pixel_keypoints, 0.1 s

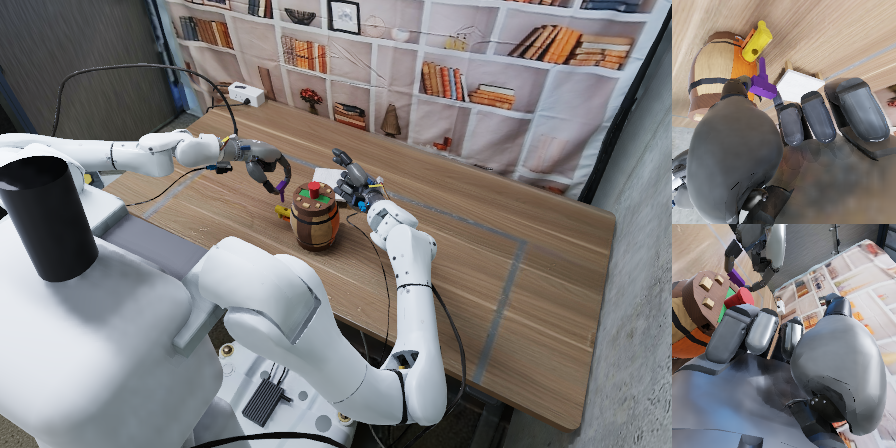R -2 -162 1074, -80 -59 13, -2 -20 -98, 47, tips -66 -135 233, -63 -194 232, -28 -136 138, -7 -141 132, 7 -152 120. L -154 -102 1202, 23 75 62, 43 -65 63, 35, tips -66 145 221, -67 192 221, -32 148 125, -15 158 120, 5 162 111. Camera 965, 0 -68 -73

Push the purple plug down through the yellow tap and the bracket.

R538444500499410503499394497t500499500m500500500 L431393501447446491444453510t500500500i500500500m500500500l500500500
